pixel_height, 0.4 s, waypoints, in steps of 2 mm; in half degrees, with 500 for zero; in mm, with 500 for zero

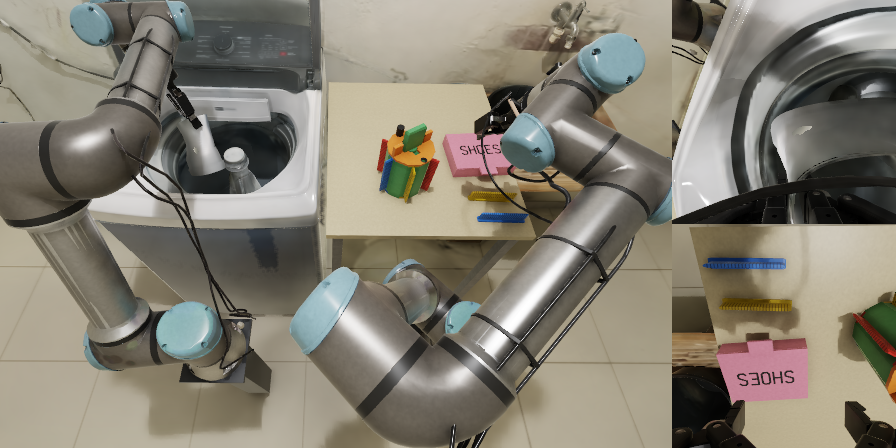R 370 533 558, 1 88 48, -100 0 2, 88. L -374 658 722, 45 83 -34, -52 55 65, 14. Camera 1611, 1 85 52, 100 -2 0

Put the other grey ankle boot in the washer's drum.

L209156416506500504486
